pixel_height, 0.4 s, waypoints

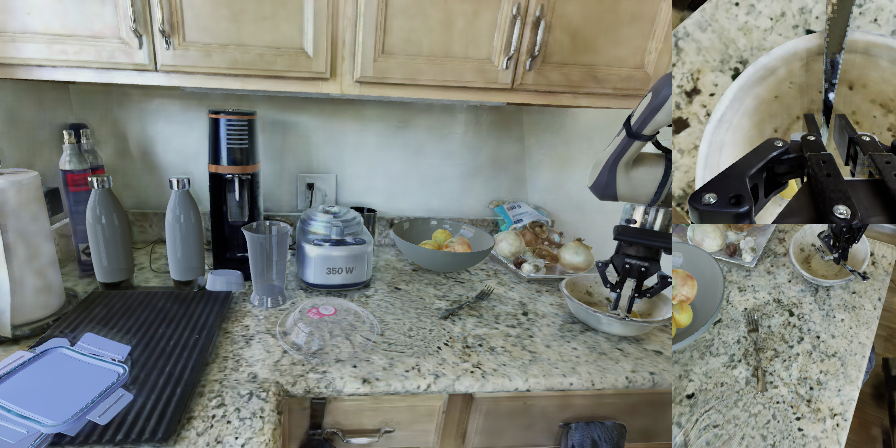R 638 387 674, -9 98 -15, -83 1 55, 19. Camera 451, 1 32 95, 100 -4 0

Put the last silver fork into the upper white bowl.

R616288103503503498501
